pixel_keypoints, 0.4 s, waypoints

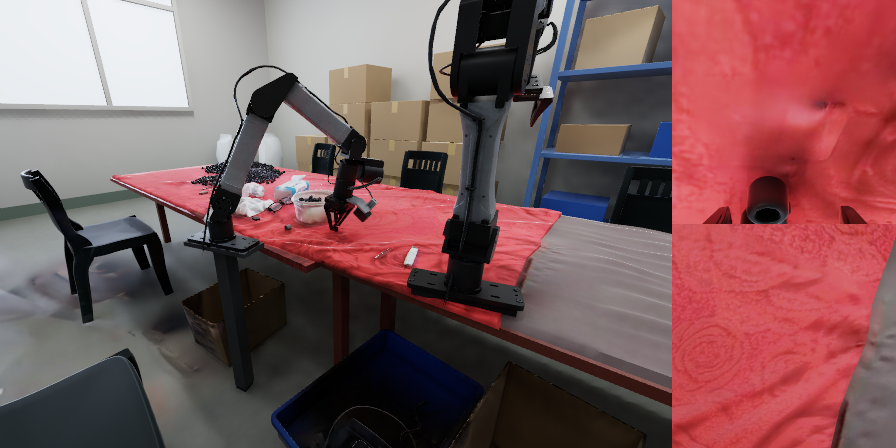R 399 -241 686, 23 68 70, 91 10 -39, 98. L 0 -1 899, -20 89 41, -44 29 -85, 37. Camera 331, -1 -94 -34

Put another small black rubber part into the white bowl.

R680266500640348502701345498 L508449510497507515504499505
